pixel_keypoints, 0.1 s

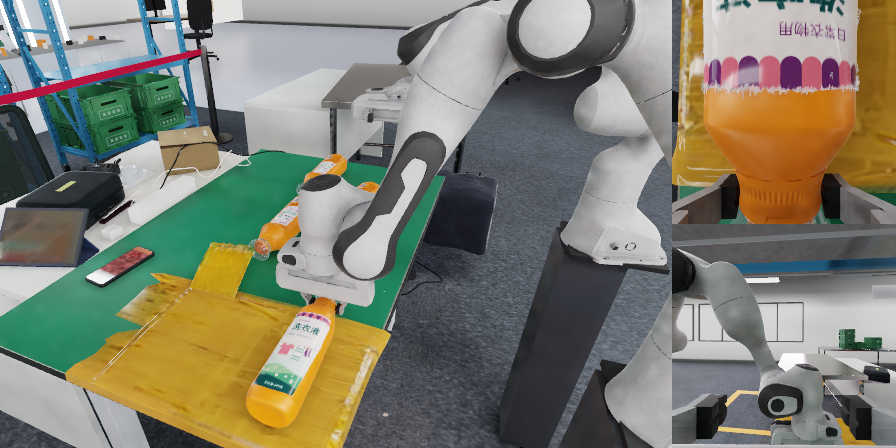R 118 -226 892, -30 49 -82, -95 -15 26, 78. L -22 170 859, 1 86 52, -94 -16 29, 49. Camera 639, 0 -86 -51

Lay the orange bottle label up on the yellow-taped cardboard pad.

R564324500577347500532342500 L483559503477627496490632509
